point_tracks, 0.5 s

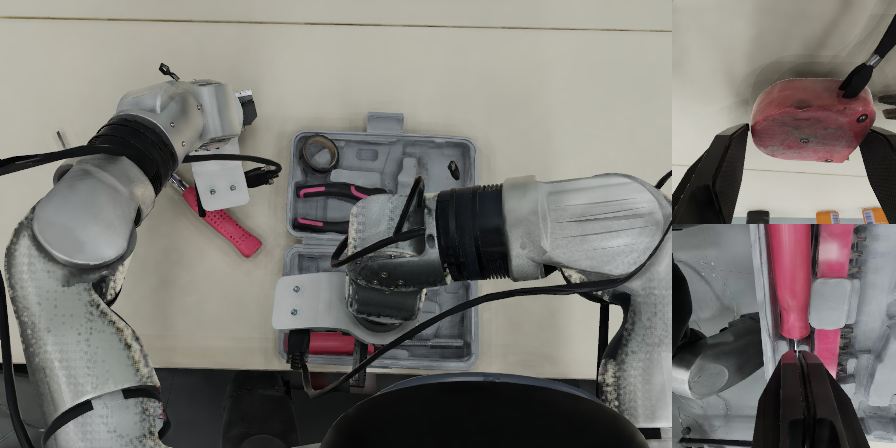R 39 105 669, 1 38 92, 8 -92 38, 0. L -132 -111 759, -8 -13 99, -98 19 -5, 58. Camera 728, 0 -27 -96
0: (385.1, 299.9, 0.558)
1: (377.2, 346.5, 0.665)
2: (378.5, 325.6, 0.673)
10: (200.0, 118.7, 0.641)
11: (176.4, 126.8, 0.757)
12: (248.7, 113.1, 0.761)

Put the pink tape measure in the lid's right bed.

0: (486.1, 327.5, 0.556)
1: (412.5, 355.7, 0.660)
2: (415.4, 334.7, 0.667)
10: (228.5, 133.6, 0.621)
11: (206.7, 145.6, 0.735)
12: (238.7, 127.3, 0.740)
